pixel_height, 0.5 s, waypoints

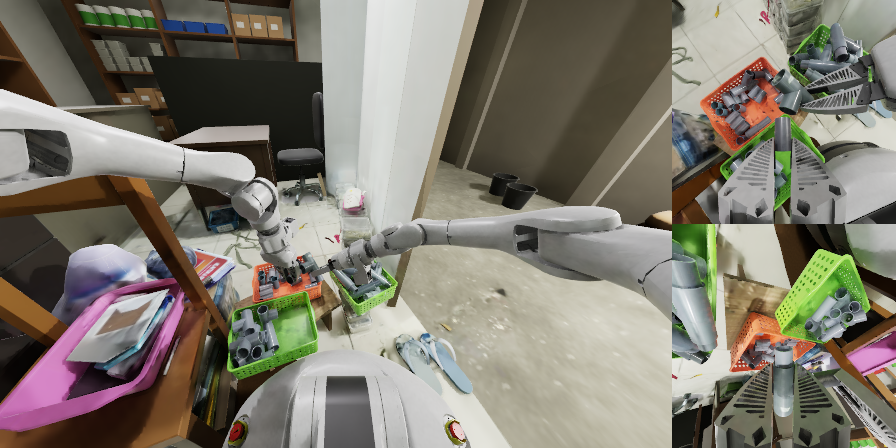R -73 562 529, -76 62 21, -50 -34 -79, 36. L -157 517 462, 7 98 18, 94 0 -35, 28. Base. Camera 759, 0 54 84, 100 0 0

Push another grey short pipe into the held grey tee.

R318272197500500500464 L293276237504505497472 B500500500
